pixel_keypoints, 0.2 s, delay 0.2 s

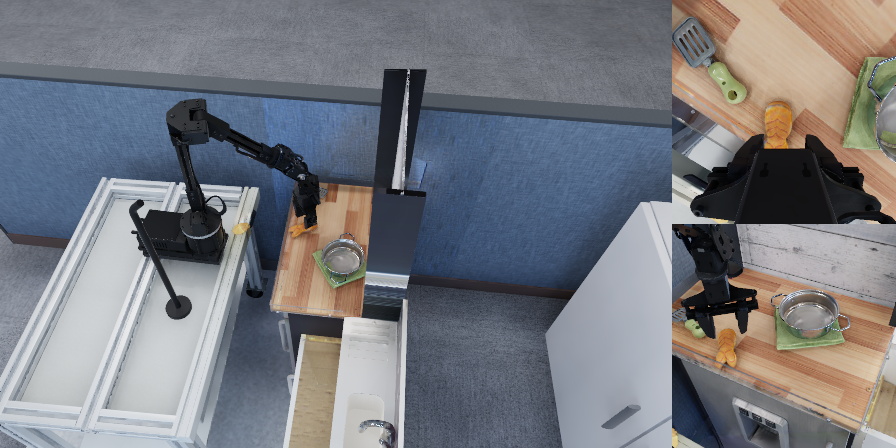R -77 -16 1250, -1 62 79, 52 67 -52, 37. Camera 1028, 0 -62 -78

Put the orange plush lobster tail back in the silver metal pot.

R466441508461478508474504505
